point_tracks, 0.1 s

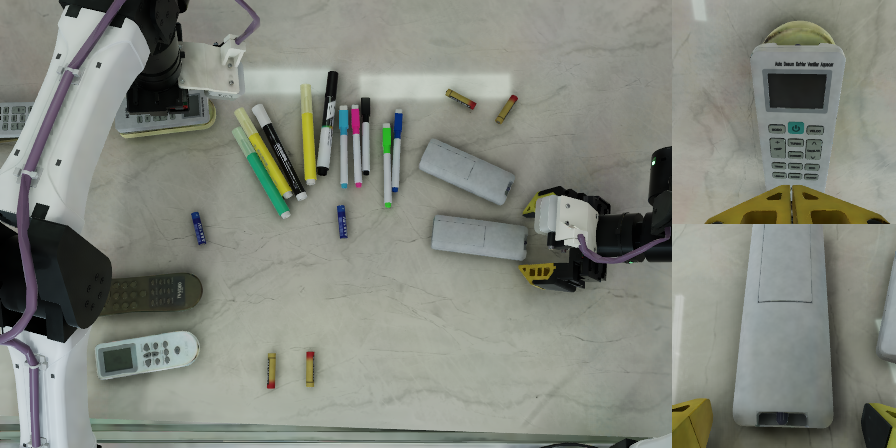R 249 21 837, -75 4 66, 13 -97 21, 66. L -215 -162 805, -18 13 98, 10 99 -11, 0. Camera 847, -1 -20 -98
0: (628.8, 238.2, 0.757)
1: (528.3, 273.8, 0.828)
2: (532.8, 208.3, 0.846)
10: (151.7, 55.5, 0.688)
11: (161.6, 100.4, 0.804)
12: (160.5, 84.7, 0.807)

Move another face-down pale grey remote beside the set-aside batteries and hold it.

0: (622.6, 239.7, 0.762)
1: (523.0, 275.0, 0.832)
2: (527.8, 209.5, 0.850)
10: (151.7, 55.5, 0.688)
11: (161.6, 100.5, 0.804)
12: (160.5, 84.8, 0.807)
